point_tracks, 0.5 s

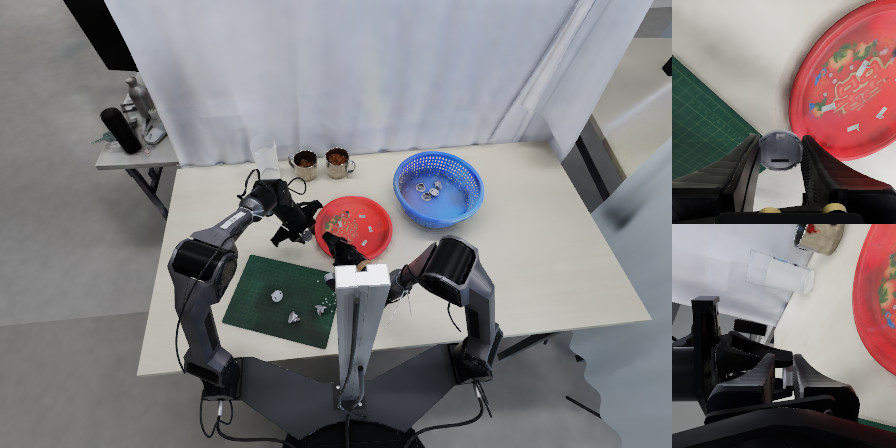R -21 41 959, -61 -55 57, 32 48 81, 16. L -84 31 986, 28 48 83, 75 -65 12, 33. Camera 972, 0 -53 -85
0: (356.7, 265.8, 0.891)
1: (326.0, 236.0, 0.945)
2: (330.5, 241.8, 0.974)
10: (289.4, 213.5, 0.886)
11: (313.3, 229.0, 0.989)
12: (299.1, 241.2, 0.983)

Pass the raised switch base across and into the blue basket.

0: (355.6, 265.3, 0.892)
1: (325.0, 235.4, 0.945)
2: (329.3, 241.1, 0.973)
10: (295.5, 207.4, 0.883)
11: (315.8, 227.0, 0.983)
12: (310.6, 231.9, 0.981)
